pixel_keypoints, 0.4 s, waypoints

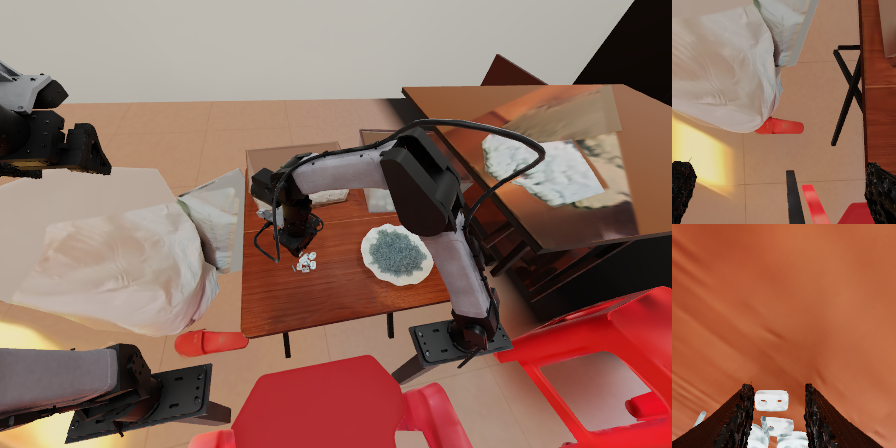R -98 67 672, -7 64 77, 55 -61 57, 30. L -402 -84 385, -12 24 96, 99 -8 15, 94. Camera 577, 7 -64 -77

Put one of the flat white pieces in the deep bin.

R462499510460551510470535503
